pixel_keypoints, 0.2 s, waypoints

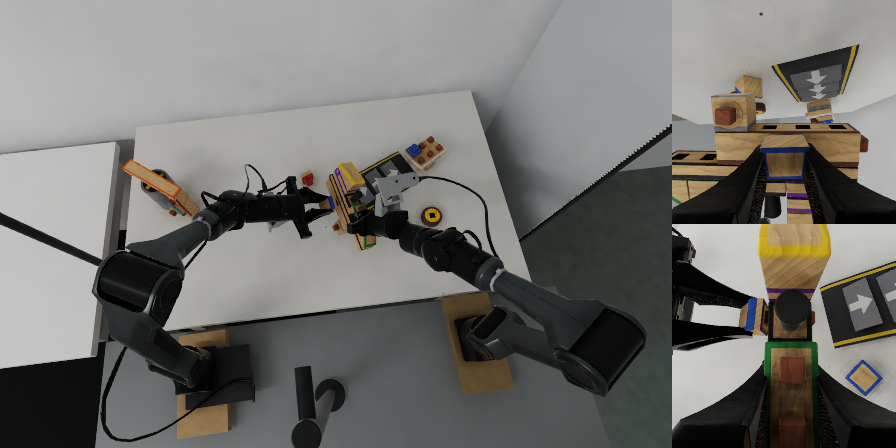R 54 -13 829, -50 -14 85, 86 -21 47, 31. L -28 -43 863, 81 -7 59, -28 -92 27, 31. Camera 908, -2 -37 -93

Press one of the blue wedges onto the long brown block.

R558502498520493506527490489 L447480482488468491491479502
